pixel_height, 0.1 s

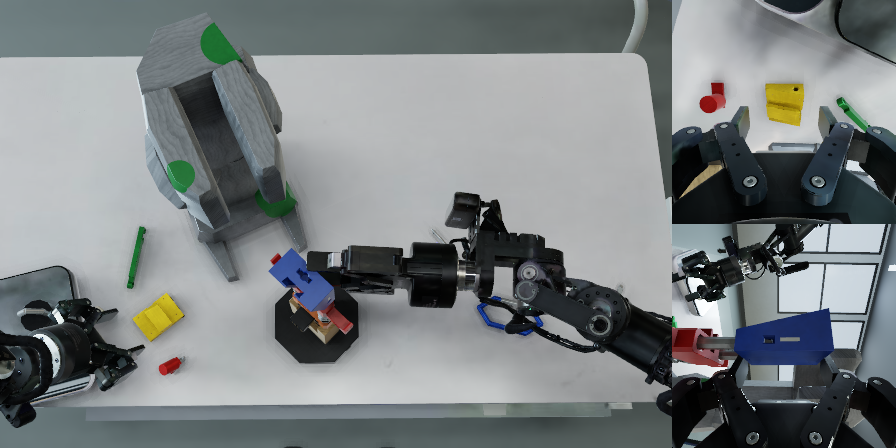R -29 847 190, -100 1 6, -1 -100 -1, 76. L -317 1123 153, 39 87 31, -63 0 78, 66. Camera 1183, 0 96 28, 100 0 0

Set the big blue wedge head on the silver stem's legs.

R312271326499500499460 L125333060500500500501
